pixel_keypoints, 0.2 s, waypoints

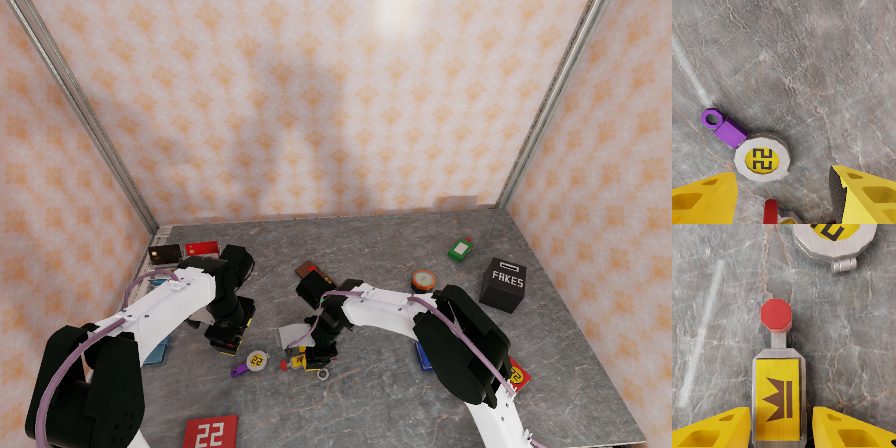R -71 309 780, -45 73 51, -30 -67 68, 31. L -221 254 754, 1 69 72, 24 -70 67, 46. Camera 800, -1 -69 -72

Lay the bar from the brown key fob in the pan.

R490656497470712502466686495 L391626500409649497398685503
